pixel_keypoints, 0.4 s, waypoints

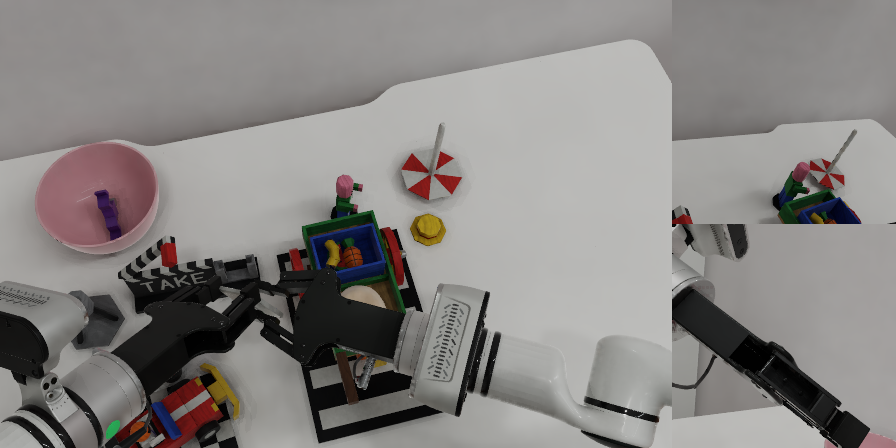R -69 74 653, -94 -21 26, 29 -91 31, 21. L -99 65 632, 50 -42 76, 86 11 -51, 37. Camera 804, 0 -46 -89

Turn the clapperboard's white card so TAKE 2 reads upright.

R537661505410640506423586504 L299718500402608515385603485
